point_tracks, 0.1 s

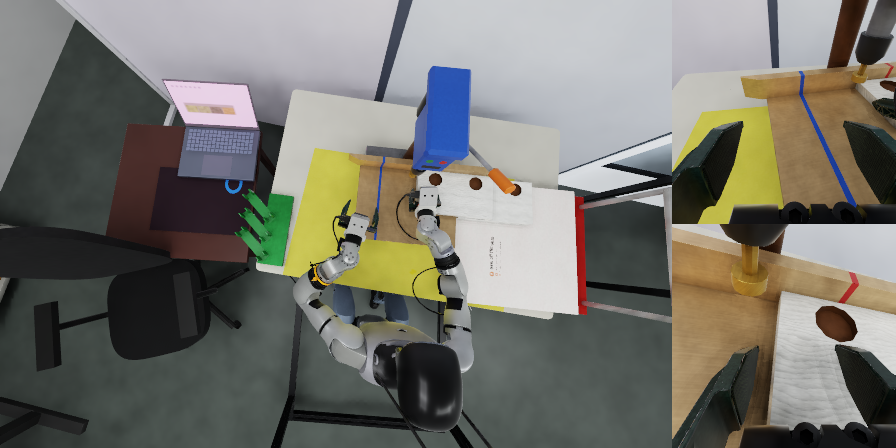R 296 -112 781, 16 -78 60, 97 2 -23, 59. L 81 -53 702, 28 -88 39, 96 29 -4, 79. Camera 884, 0 -13 -99
0: (425.7, 218.1, 0.708)
1: (410.8, 191.3, 0.790)
2: (435.5, 191.0, 0.772)
10: (352.5, 242.5, 0.656)
11: (378.1, 211.4, 0.700)
12: (347.1, 202.2, 0.704)

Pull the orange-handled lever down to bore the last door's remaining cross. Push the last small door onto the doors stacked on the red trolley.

0: (425.2, 218.2, 0.715)
1: (410.4, 191.4, 0.796)
2: (435.0, 191.0, 0.777)
10: (352.6, 242.5, 0.656)
11: (378.2, 211.5, 0.700)
12: (347.0, 202.2, 0.704)
